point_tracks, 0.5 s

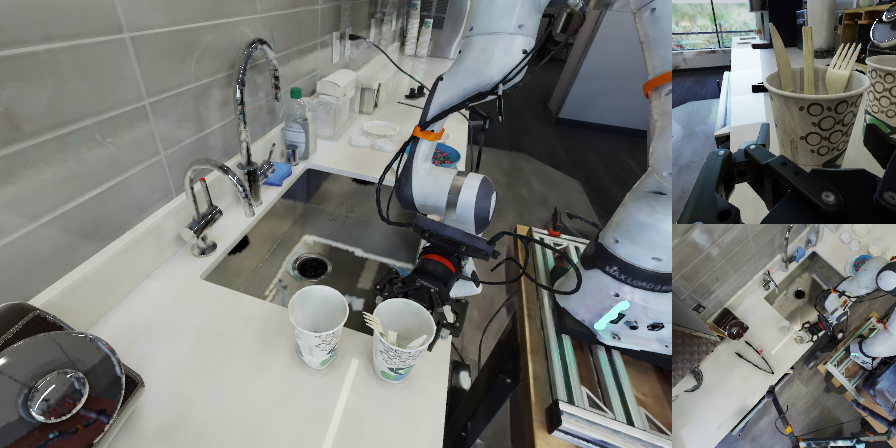R 100 169 502, -55 56 -62, -83 -34 43, 88. Camera 500, 5 -79 -61
0: (430.2, 281.4, 0.576)
1: (435.3, 351.7, 0.478)
2: (370.3, 317.4, 0.525)

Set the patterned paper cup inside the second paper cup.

0: (422.7, 292.8, 0.555)
1: (424.2, 368.1, 0.461)
2: (361.8, 332.6, 0.502)
